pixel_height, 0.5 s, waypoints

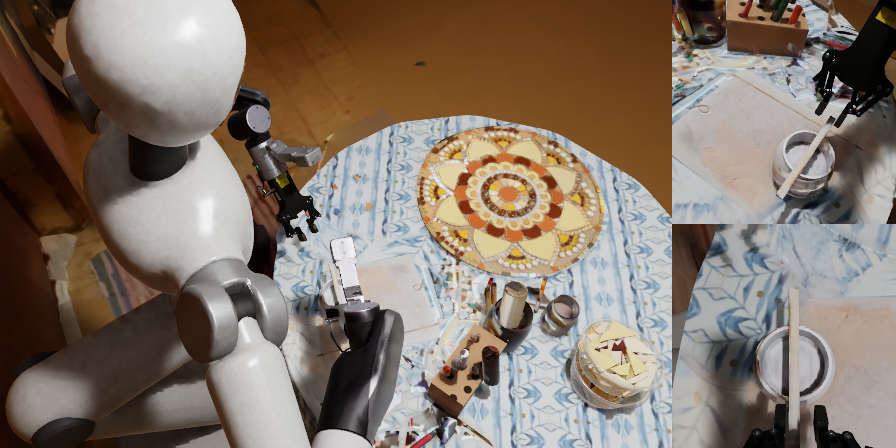R 13 1109 505, -11 82 56, 98 0 20, 21. L -66 1086 668, 44 68 -59, -66 -19 -72, 27. Camera 1208, 0 85 53, 100 0 0

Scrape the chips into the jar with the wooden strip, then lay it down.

R345308096500501500501 L295252113498518502499
